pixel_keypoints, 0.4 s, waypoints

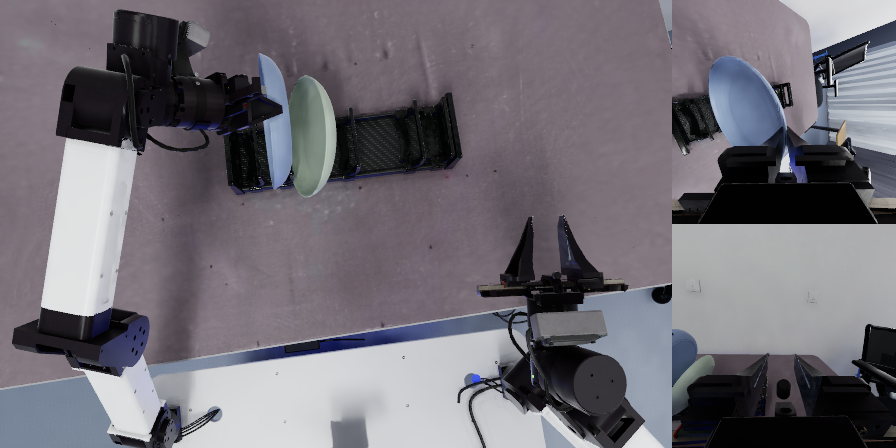R 256 1 638, -5 -100 3, 100 -5 -2, 35. L -81 -147 681, 74 -8 66, 66 -4 -75, 4. Camera 929, 0 -15 -99

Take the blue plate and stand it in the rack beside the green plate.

R716648499685503499733499499 L352340556437344553430347547
